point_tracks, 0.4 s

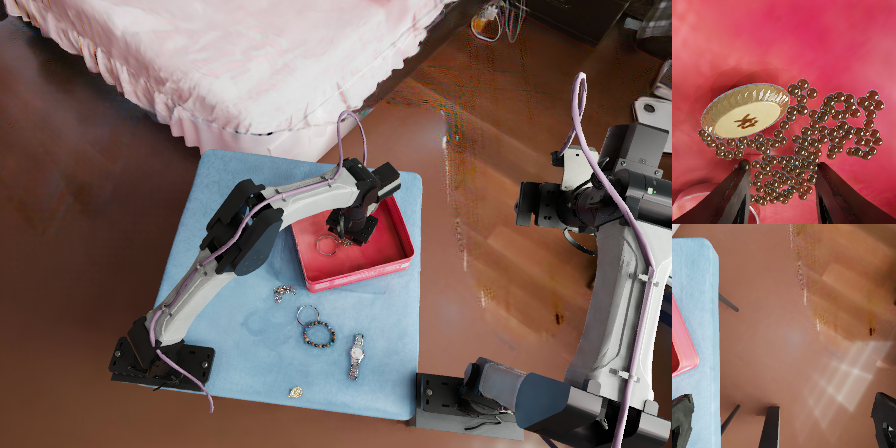R 356 -23 695, 5 -1 100, 99 12 -5, 90. L 32 34 985, -4 47 88, 89 42 -19, 33. Camera 908, 2 -46 -89
0: (587.4, 207.7, 0.575)
1: (514.6, 206.1, 0.698)
2: (580.8, 214.1, 0.692)
10: (353.2, 213.3, 0.880)
11: (359.3, 243.1, 0.980)
12: (339.6, 233.6, 0.990)

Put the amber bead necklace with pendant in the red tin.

0: (587.4, 207.7, 0.575)
1: (514.6, 206.2, 0.698)
2: (580.8, 214.1, 0.692)
10: (354.3, 214.5, 0.883)
11: (353.9, 240.5, 0.987)
12: (346.4, 236.9, 0.991)
